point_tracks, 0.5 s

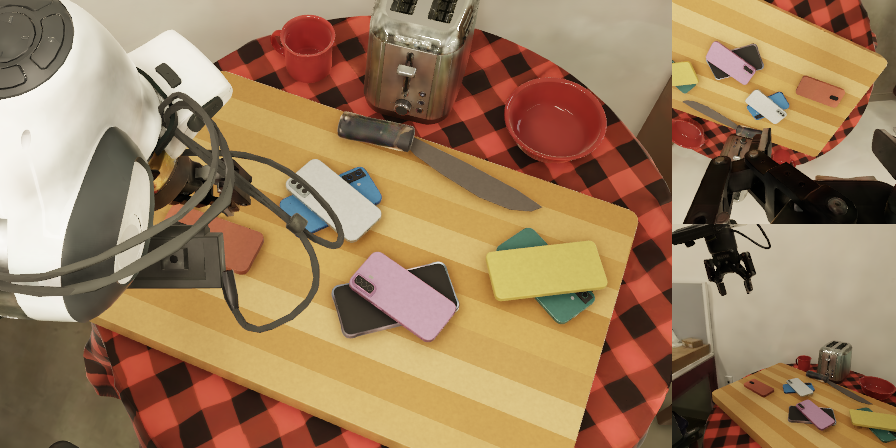R -141 -16 765, 8 24 97, -100 1 8, 87. Camera 1146, 0 -48 -88
0: (142.0, 166.3, 0.649)
1: (240.1, 206.0, 0.760)
2: (124.8, 207.6, 0.769)

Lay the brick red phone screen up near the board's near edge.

0: (207.1, 178.4, 0.789)
1: (247.6, 178.1, 0.918)
2: (156.0, 217.2, 0.894)
